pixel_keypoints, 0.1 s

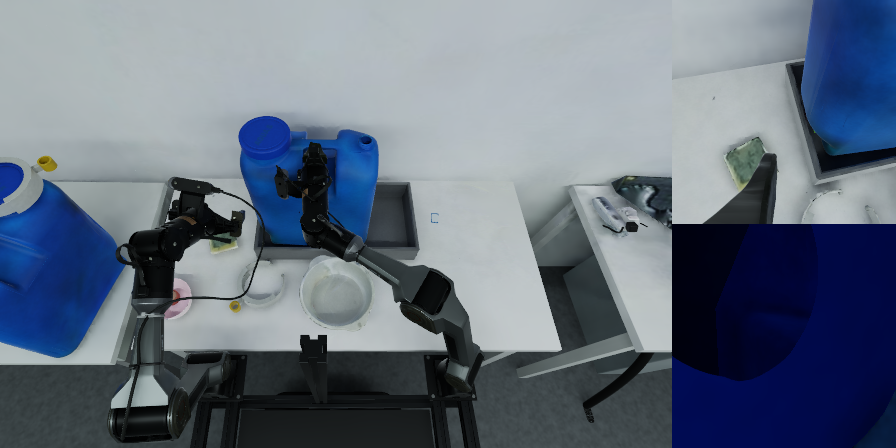R -51 -181 838, -3 -85 53, 2 -53 -85, 16. L -261 -29 782, 14 -30 94, 98 19 -8, 99. Camera 996, 2 -51 -86

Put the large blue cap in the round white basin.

R479447500480391492480382507 L353458488416450465369420488
